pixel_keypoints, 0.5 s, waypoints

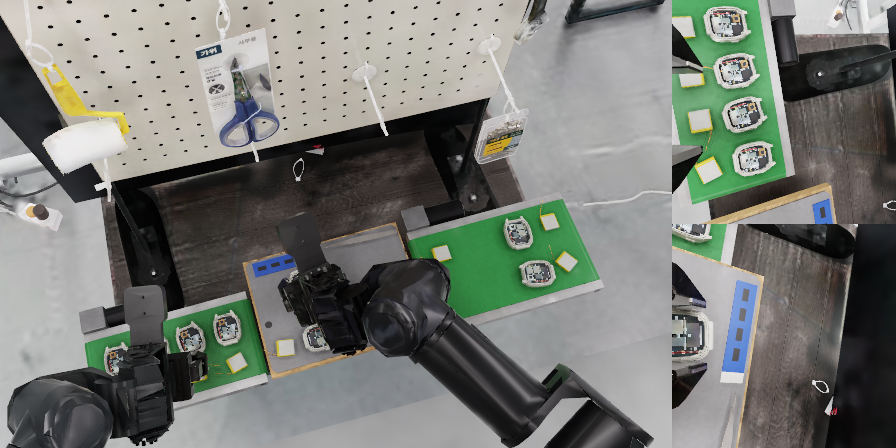R -49 88 1102, -26 -13 96, 90 -40 19, 41. L -231 199 1037, -5 0 100, 99 -10 5, 56. Camera 1198, 0 -42 -91

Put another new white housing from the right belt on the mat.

R488622522458604522481587518 L323736500368704500311712500
